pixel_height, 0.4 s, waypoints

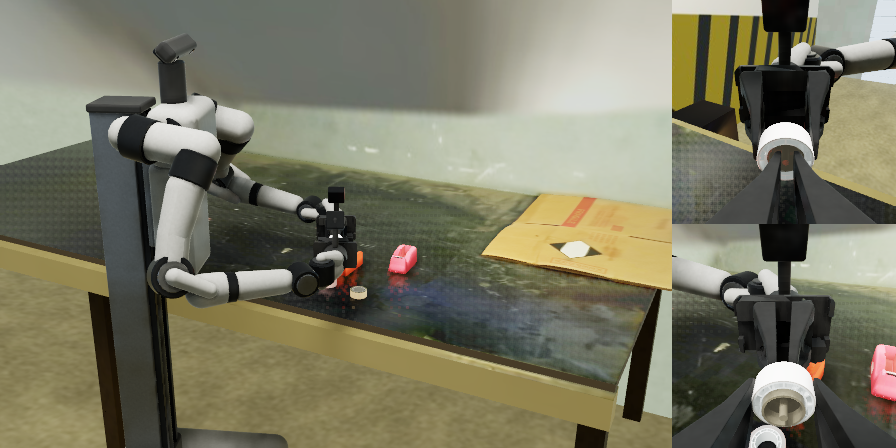R -1 690 1764, 1 1 100, 100 0 -1, 35. L -1 694 1789, -2 1 -100, -100 0 2, 8. Camera 830, 0 34 94, 100 0 0

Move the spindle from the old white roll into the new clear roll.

R335243139500500500465 L336239136500500500492
